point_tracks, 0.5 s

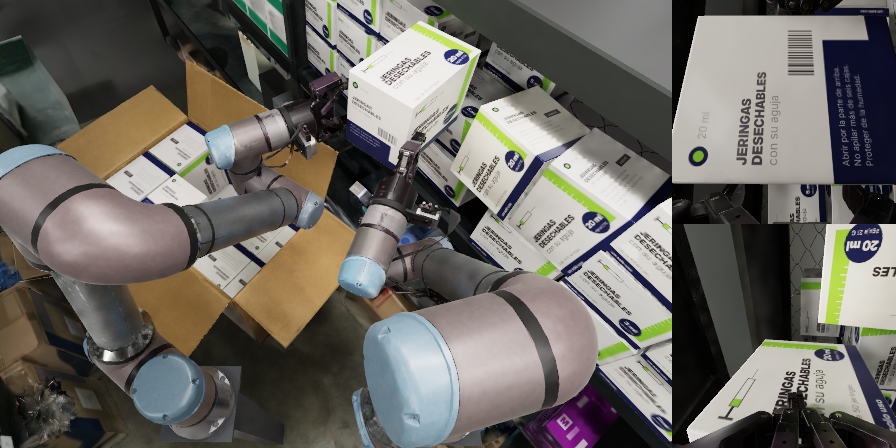R 159 -165 761, 39 -86 33, 11 40 91, 1. L 46 -264 823, 88 -41 25, 0 52 85, 88. Camera 990, 0 -52 -85
0: (397.3, 190.4, 0.722)
1: (418.4, 135.6, 0.752)
2: (417.6, 141.9, 0.771)
10: (306.6, 117.7, 0.794)
11: (356.8, 117.6, 0.869)
12: (359.2, 76.7, 0.777)

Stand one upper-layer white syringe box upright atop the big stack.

0: (397.9, 192.6, 0.725)
1: (419.1, 137.1, 0.752)
2: (418.5, 143.0, 0.770)
10: (311.1, 118.6, 0.793)
11: (362.4, 117.9, 0.864)
12: (364.6, 77.9, 0.771)
